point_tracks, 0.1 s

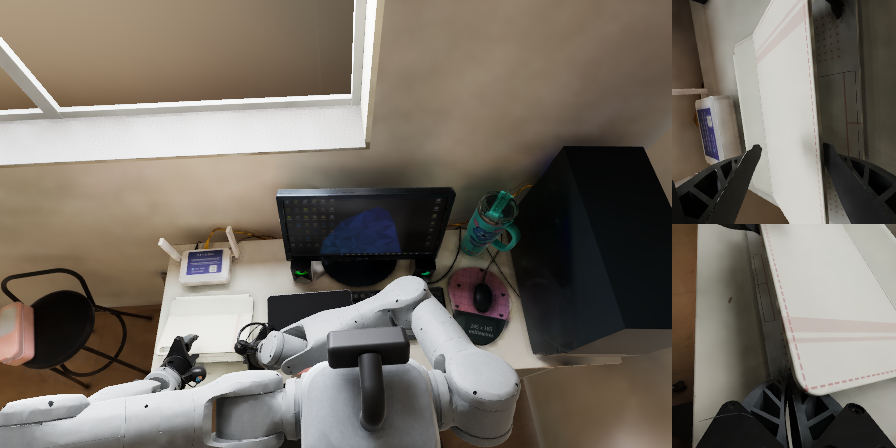R -264 376 1118, -57 29 77, 18 -87 47, 0. L -387 333 1076, 7 -23 97, -6 97 23, 56. Camera 1176, -1 -48 -88
0: (261.8, 353.5, 1.026)
1: (243.1, 358.6, 1.114)
2: (245.2, 351.5, 1.123)
10: (175.4, 370.2, 0.959)
11: (196.3, 356.8, 1.084)
12: (195.6, 332.0, 1.067)

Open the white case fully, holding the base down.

0: (264.2, 353.5, 1.034)
1: (246.6, 359.0, 1.123)
2: (248.6, 351.9, 1.132)
10: (171.9, 360.7, 0.942)
11: (193.2, 347.9, 1.067)
12: (192.5, 322.9, 1.050)
